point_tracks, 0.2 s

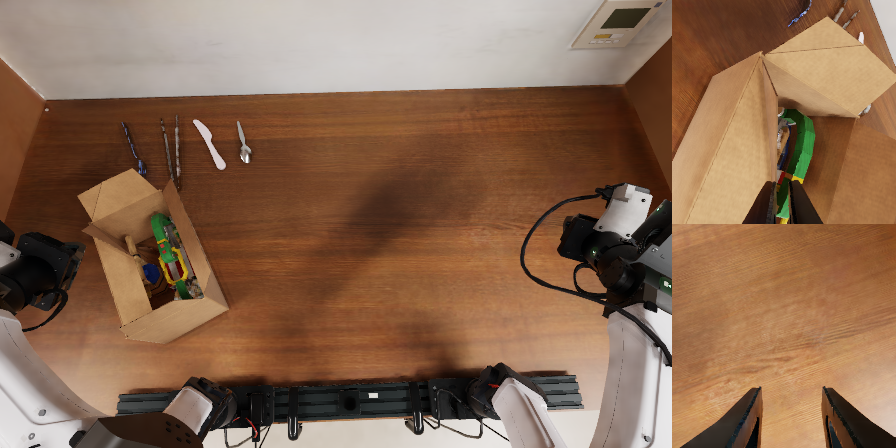R 424 2 631, 20 -37 91, 96 28 -10, 30. L -417 41 579, -3 -31 95, 50 -83 -26, 8. Camera 793, 0 -36 -93
0: (612.2, 255.8, 0.522)
1: (563.4, 221.3, 0.633)
2: (592.7, 229.3, 0.628)
10: (16.2, 285.0, 0.465)
11: (79.7, 242.8, 0.575)
12: (74.3, 256.7, 0.583)

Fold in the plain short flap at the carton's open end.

0: (612.1, 255.8, 0.522)
1: (563.3, 221.3, 0.633)
2: (592.5, 229.3, 0.628)
10: (38.0, 300.2, 0.456)
11: (97.3, 262.8, 0.572)
12: (90.6, 272.2, 0.574)
